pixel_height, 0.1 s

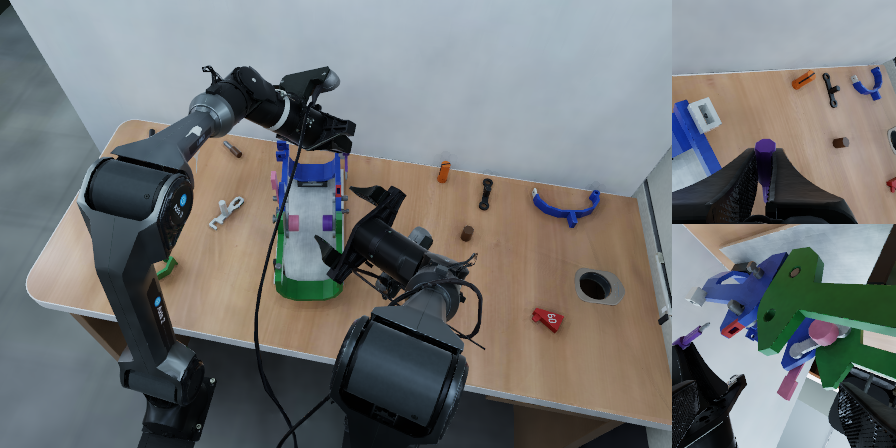R 12 659 469, -54 40 74, -59 44 -67, 90. L 16 645 613, 67 71 22, 72 -54 -44, 11. Camera 807, 1 82 57, 100 -1 0

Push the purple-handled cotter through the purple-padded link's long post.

R341218148500500500501 L344147161502500499489
